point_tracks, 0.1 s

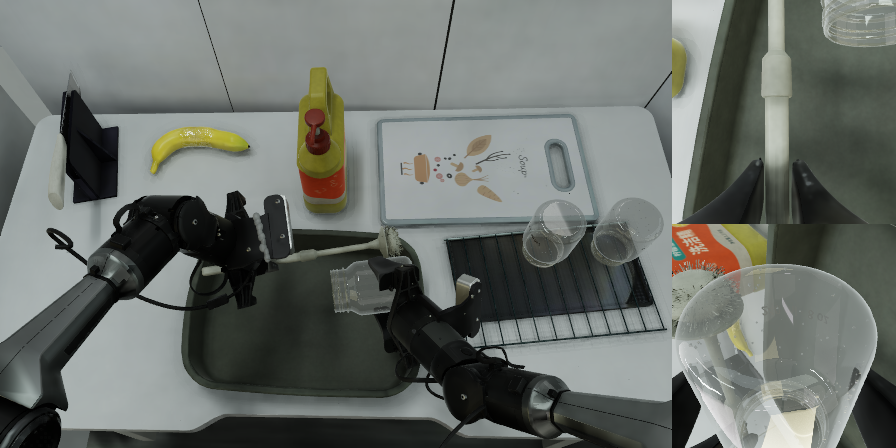R 61 91 780, -43 -39 81, 10 87 47, 76. L -94 52 793, 37 25 89, 15 93 -32, 15. Camera 869, -5 -46 -89
0: (429.0, 337.7, 0.682)
1: (377.7, 260.6, 0.757)
2: (382.2, 317.2, 0.803)
10: (221.8, 242.1, 0.686)
11: (270.4, 272.5, 0.787)
12: (267.7, 249.0, 0.799)

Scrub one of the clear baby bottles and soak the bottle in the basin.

0: (428.3, 336.6, 0.682)
1: (377.8, 265.1, 0.761)
2: (380.8, 309.6, 0.797)
10: (242.3, 239.3, 0.688)
11: (286.8, 265.1, 0.793)
12: (285.5, 251.5, 0.799)
